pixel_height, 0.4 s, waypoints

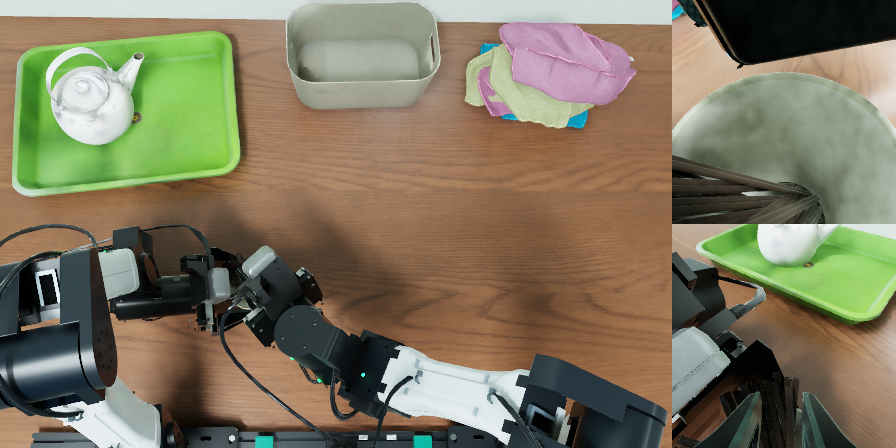R -93 759 193, -63 34 69, 74 0 68, 17. L -94 838 186, 96 23 14, 14 0 -99, 66. Camera 904, 3 94 33, 100 -3 0

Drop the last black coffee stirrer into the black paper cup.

R275286157498494498501 L255289066500500500499
